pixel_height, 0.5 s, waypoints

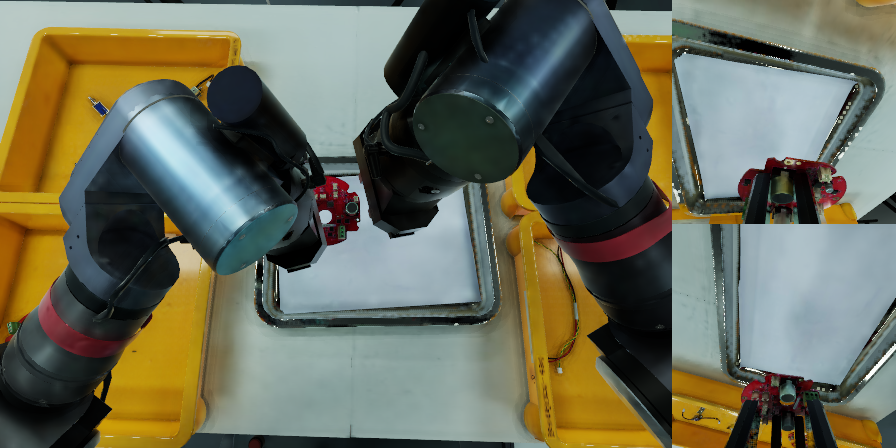R 42 432 169, -26 96 6, 24 12 -96, 32. L -45 467 147, 19 97 17, -25 -12 96, 15. Camera 589, -1 96 29, 100 1 0

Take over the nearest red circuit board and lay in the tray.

R356206129499502500499 L303220123500500500485
